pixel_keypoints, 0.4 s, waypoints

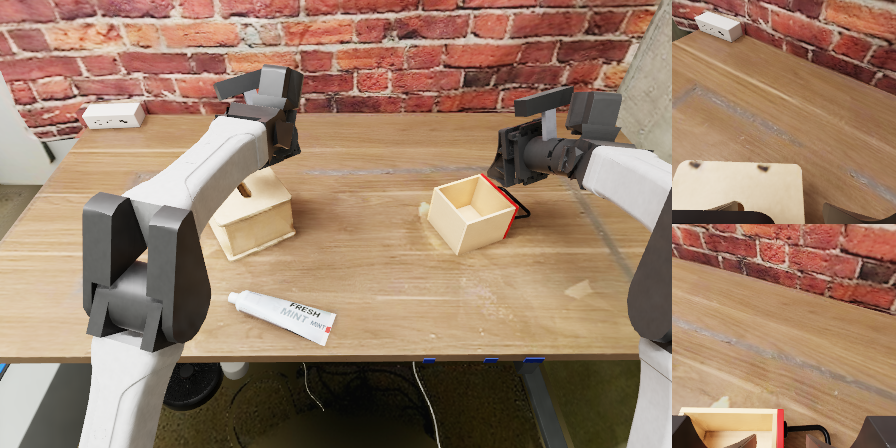R 315 -100 765, -32 -26 91, 92 -31 24, 42. L -146 -120 761, -41 -18 89, 86 -40 32, 74. Camera 608, 0 -70 -72

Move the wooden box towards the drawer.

R711452522649445521673432520 L442423522446408520402433519
